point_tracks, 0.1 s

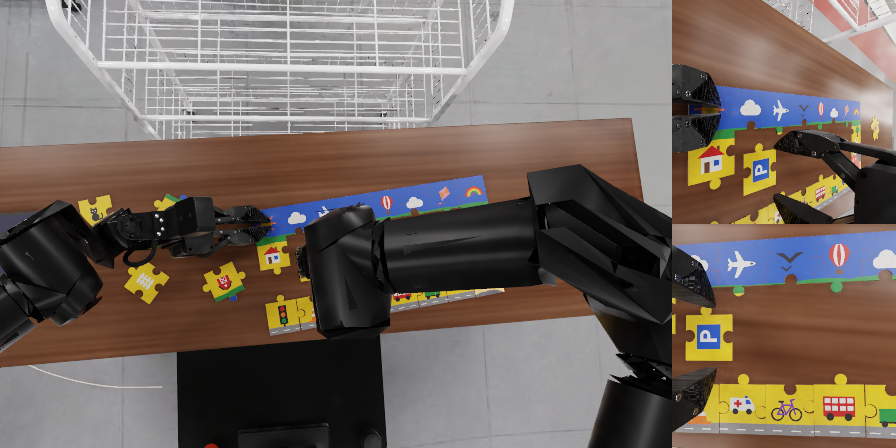R -24 65 862, -10 10 99, 16 98 -8, 61. L -122 1 869, 70 -5 71, 16 98 -10, 6. Camera 929, 9 -12 -99
0: (327.7, 260.8, 0.743)
1: (317.9, 239.2, 0.865)
2: (325.7, 286.7, 0.858)
10: (200.9, 228.2, 0.784)
11: (265.2, 232.0, 0.868)
12: (262.9, 217.1, 0.870)

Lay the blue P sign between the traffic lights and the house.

0: (327.9, 261.0, 0.744)
1: (318.2, 239.3, 0.867)
2: (325.9, 287.0, 0.860)
10: (199.8, 229.7, 0.787)
11: (263.4, 233.5, 0.872)
12: (261.2, 219.1, 0.875)
